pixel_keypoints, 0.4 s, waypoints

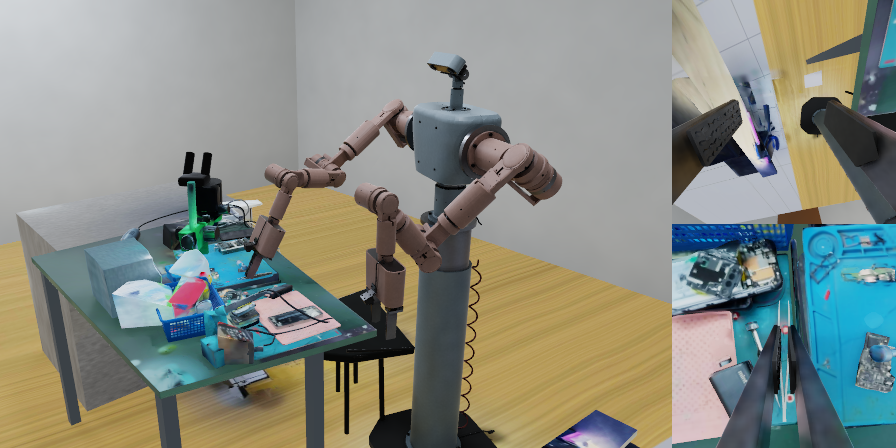R -277 161 1906, -41 90 12, -42 -31 85, 5. L 119 256 1497, 0 94 35, -34 -33 88, 82. Camera 873, 0 -94 -34

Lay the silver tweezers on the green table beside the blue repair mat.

R442506549433558543430556537 L548587500
